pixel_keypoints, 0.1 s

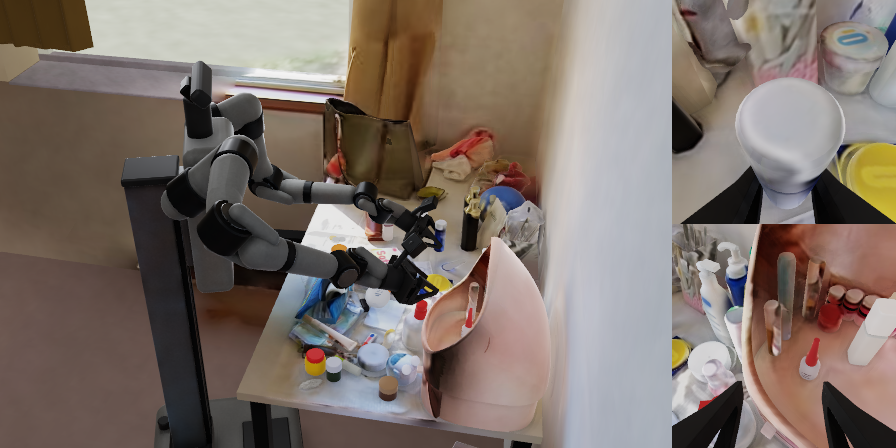R 206 135 1630, 84 19 51, 36 52 -78, 50. L 289 50 2046, 84 54 7, -29 55 -79, 29. Camera 1287, 0 -83 -56

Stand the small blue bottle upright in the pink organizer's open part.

R547574503579572507597600504 L565489499599531499602520495
